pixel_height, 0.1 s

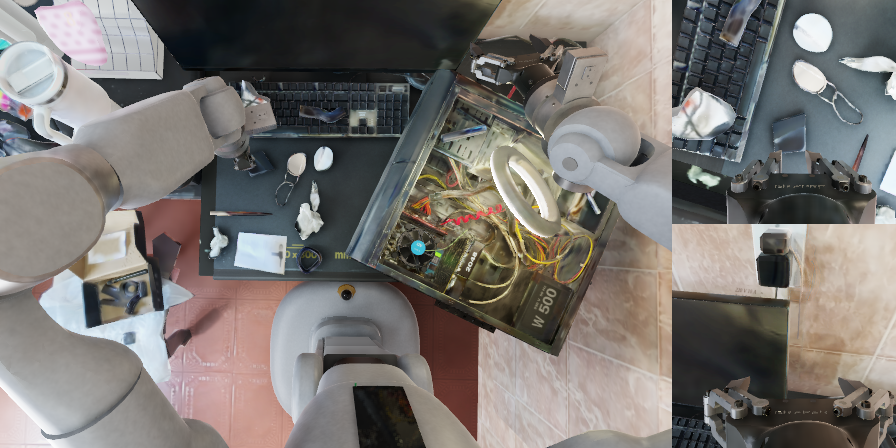R 300 660 357, -11 59 80, 99 -1 14, 102. L -173 883 196, 0 100 0, 28 0 -96, 29. Camera 971, 2 100 5, 100 -2 0

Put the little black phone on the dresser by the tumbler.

L250157084501500501501
